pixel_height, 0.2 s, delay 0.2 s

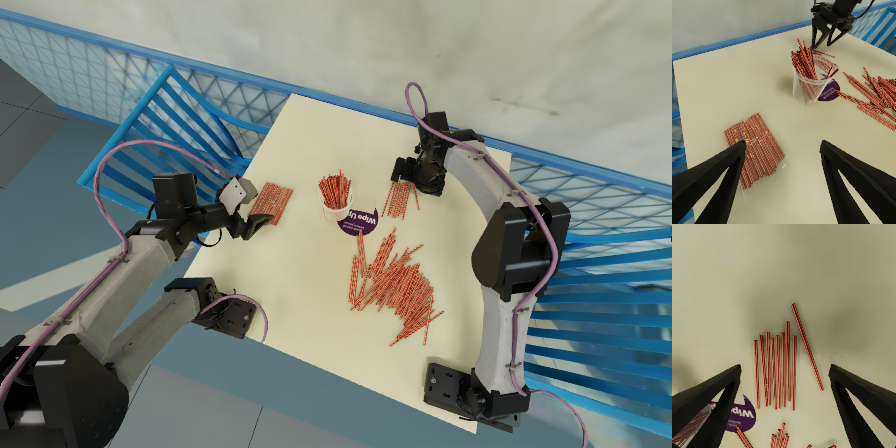R 218 653 391, -8 97 21, 95 14 -29, 90. L -187 568 277, 68 56 48, 59 -3 -80, 74. Camera 699, 0 93 38, 100 0 0

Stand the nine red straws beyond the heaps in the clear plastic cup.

R409188035497500499500 L260202149505503496501
